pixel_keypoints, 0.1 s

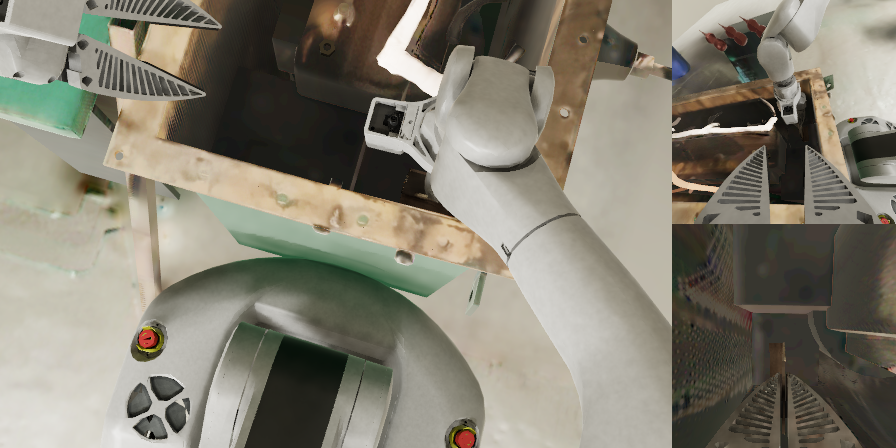R 122 -51 1020, 0 15 99, 26 -95 15, 5. L -119 -140 714, 70 10 71, -25 96 11, 47. Camera 1119, 0 -16 -99

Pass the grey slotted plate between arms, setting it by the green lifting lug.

R615402500598458499605415501 L224192500348312500368186499
